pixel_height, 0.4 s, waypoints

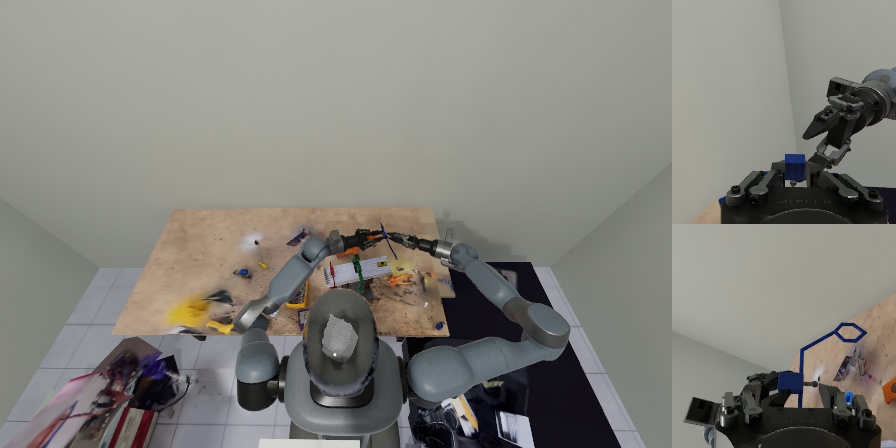R 197 938 675, -90 12 42, 26 92 30, 63. L 174 939 681, 95 11 30, 28 15 -95, 22. Camera 1254, -2 78 62, 100 3 0

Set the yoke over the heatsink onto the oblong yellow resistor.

R425255314525499547501 L384252288477506532478
